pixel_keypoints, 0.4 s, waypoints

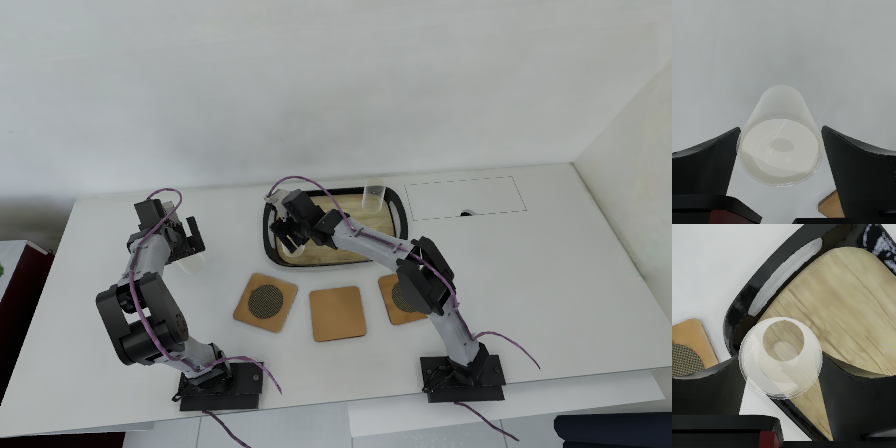R -129 32 985, -56 -1 83, 62 -67 41, 68. L -439 86 967, -21 6 98, 91 -34 22, 87. Camera 962, 1 -51 -86

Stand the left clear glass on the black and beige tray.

R476497427441517430467479440 L339547501366536500334554503
